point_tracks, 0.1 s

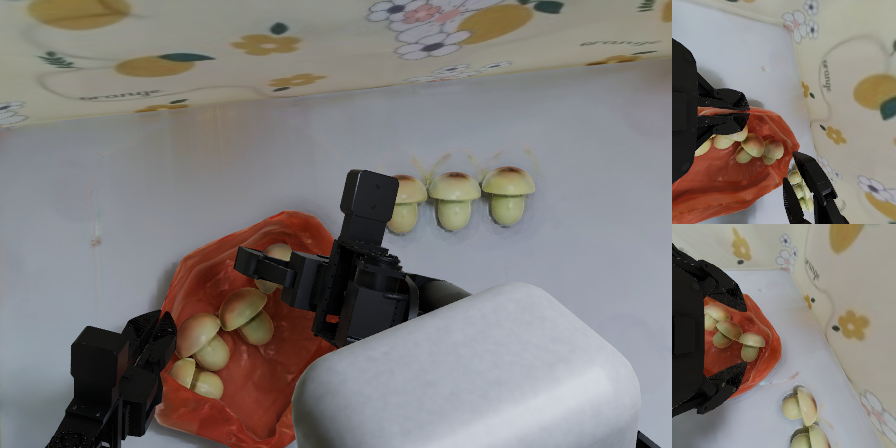R -64 46 1019, -37 -13 92, 90 20 39, 92. L -212 115 1019, 18 -52 83, 97 24 -6, 1. Camera 1105, 0 -23 -97
0: (318.3, 281.3, 0.909)
1: (240.3, 253.2, 0.997)
2: (325.3, 270.3, 1.041)
10: (123.3, 386.0, 0.919)
11: (170.2, 320.9, 1.019)
12: (153.5, 316.5, 1.020)

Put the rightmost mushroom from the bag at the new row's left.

0: (316.0, 282.2, 0.914)
1: (240.5, 252.8, 1.003)
2: (324.5, 273.2, 1.046)
10: (123.3, 386.0, 0.920)
11: (169.7, 320.6, 1.019)
12: (154.0, 316.5, 1.020)
